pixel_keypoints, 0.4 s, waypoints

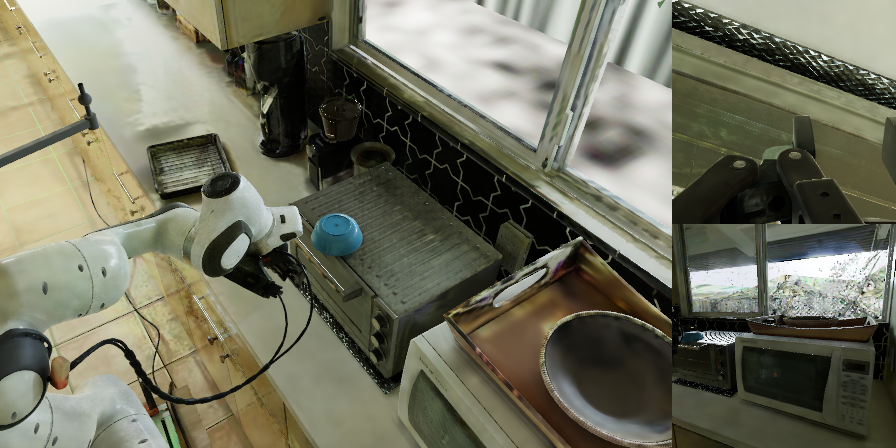R -98 120 1250, 29 55 78, -79 -32 52, 38. Camera 1173, 0 -73 -69

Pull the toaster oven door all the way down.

R416516498460550495436555496
